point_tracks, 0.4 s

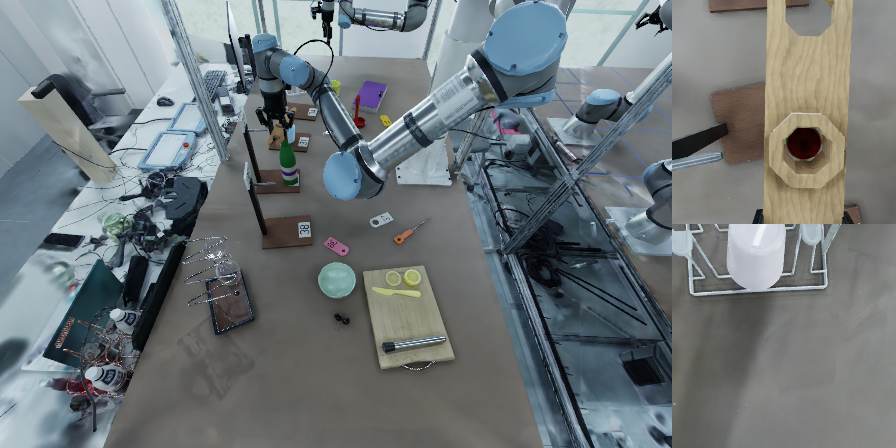R -58 -1125 1774, -7 55 83, -25 -81 52, 88. L -219 -344 1095, -3 63 78, 99 14 -8, 52. Camera 996, 2 -59 -80
0: (327.4, 18.9, 1.675)
1: (328.6, 45.5, 1.746)
2: (324.6, 37.0, 1.803)
10: (273.9, 103.3, 1.001)
11: (287.7, 134.5, 1.092)
12: (269.2, 132.3, 1.098)

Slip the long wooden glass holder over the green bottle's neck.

10: (274.6, 106.5, 1.011)
11: (283.1, 136.6, 1.103)
12: (274.8, 135.6, 1.106)
